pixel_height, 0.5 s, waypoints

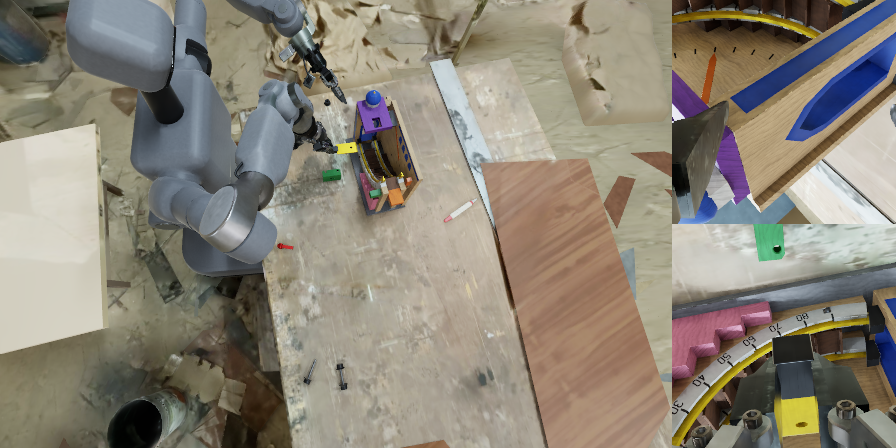R -7 880 495, 43 90 9, -17 -2 99, 18. L 31 883 684, 59 59 -55, -12 74 66, 80. Camera 1088, 1 96 26, 100 -1 0

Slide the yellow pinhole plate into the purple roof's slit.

R333136231500496494482 L344101205500500500501
